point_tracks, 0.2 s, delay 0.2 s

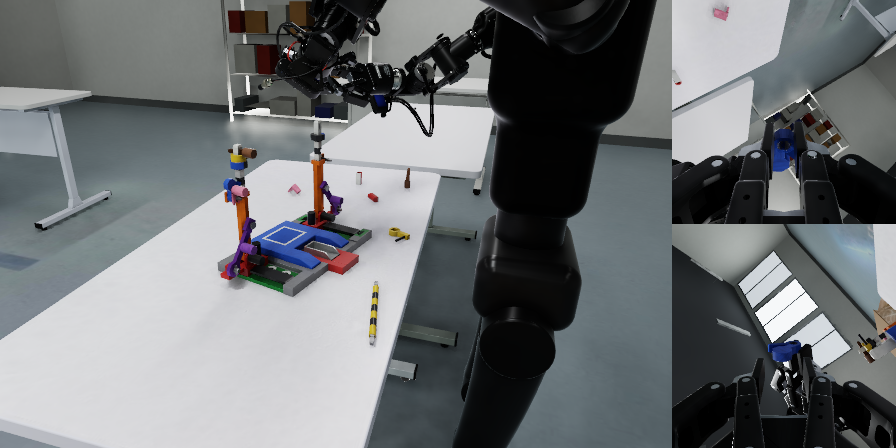R -20 -327 1110, -87 16 -46, 29 93 -22, 37. L -75 -301 1058, -28 12 95, -82 -55 -17, 17. Camera 470, 0 -92 -40
0: (371.2, 79.0, 1.165)
1: (323.5, 69.5, 1.116)
2: (330.7, 91.3, 1.104)
10: (314.6, 60.6, 0.944)
11: (294.1, 80.0, 1.055)
12: (308.4, 90.3, 1.061)

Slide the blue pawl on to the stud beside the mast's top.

0: (367.0, 80.1, 1.161)
1: (319.0, 69.6, 1.111)
2: (326.2, 91.9, 1.098)
10: (314.6, 60.6, 0.944)
11: (297.4, 82.4, 1.056)
12: (305.0, 87.9, 1.059)
